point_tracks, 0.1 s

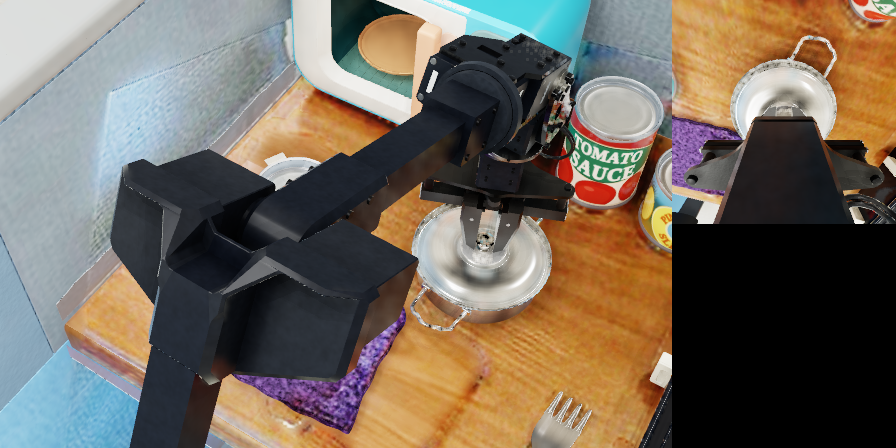R 109 3 691, 0 61 80, 98 16 -12, 13. Camera 598, 0 -62 -78
0: (511.8, 111.6, 0.595)
1: (464.3, 224.8, 0.693)
2: (510.2, 232.0, 0.689)

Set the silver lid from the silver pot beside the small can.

0: (510.1, 80.9, 0.576)
1: (473.4, 200.5, 0.674)
2: (502.0, 204.6, 0.671)
